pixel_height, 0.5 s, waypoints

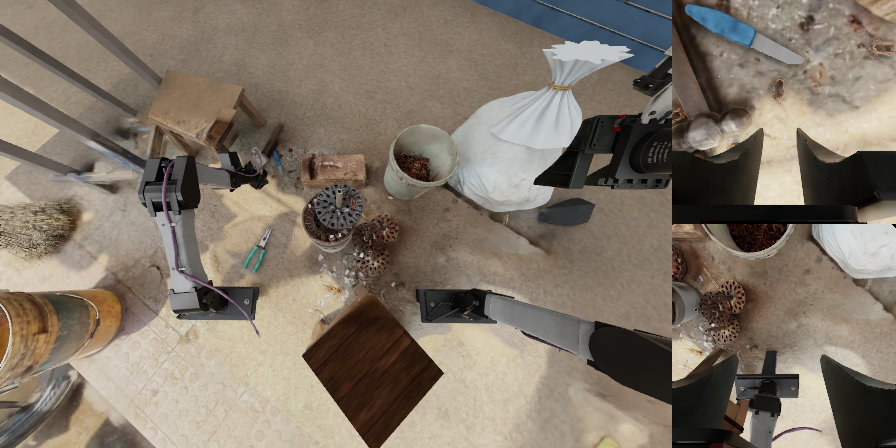R 429 321 167, 1 88 48, 100 -1 -1, 87. L -342 829 423, 44 73 53, 71 8 -70, 33. Camera 884, 0 97 24, 100 0 0

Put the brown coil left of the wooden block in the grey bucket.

R551176553500498504500 L268177049505505500499
